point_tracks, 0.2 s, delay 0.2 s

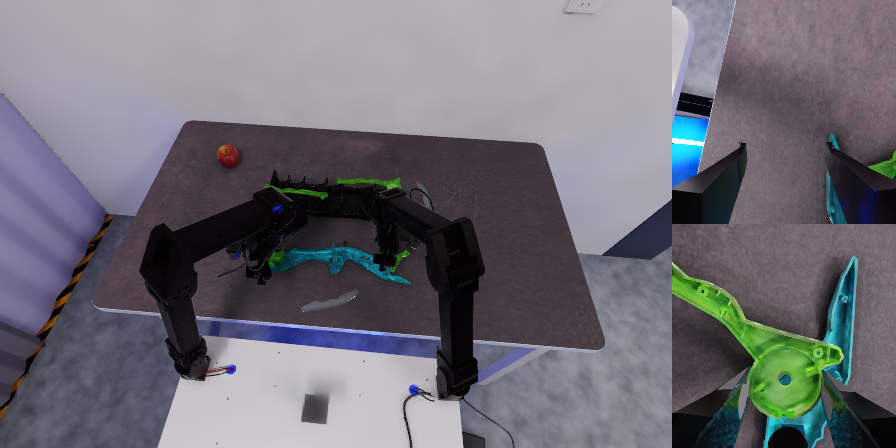R 150 101 1024, 14 62 77, -29 77 -57, 45. L -215 112 917, -43 57 70, -12 -80 59, 55. Camera 941, 0 -57 -82
0: (386.8, 233.8, 0.932)
1: (390.2, 249.6, 1.043)
2: (385.4, 268.2, 1.005)
10: (266.6, 242.4, 0.833)
11: (253.4, 255.1, 0.938)
12: (252.8, 280.2, 0.895)

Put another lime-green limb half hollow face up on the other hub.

0: (387.0, 234.9, 0.933)
1: (390.1, 252.7, 1.039)
2: (386.4, 267.5, 1.009)
10: (266.6, 242.4, 0.833)
11: (253.4, 255.1, 0.938)
12: (252.8, 280.1, 0.895)
